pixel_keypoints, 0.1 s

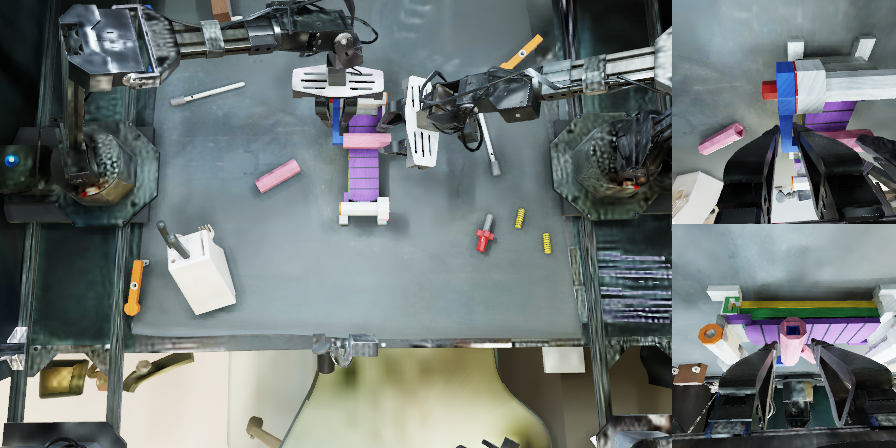R 85 -152 1004, -49 16 86, 2 98 -17, 33. L 0 -184 1018, 0 43 90, 100 1 -1, 11. Camera 1039, -1 -18 -98

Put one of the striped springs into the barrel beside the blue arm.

R602339476559351479561391482 L500284500506349500494349500
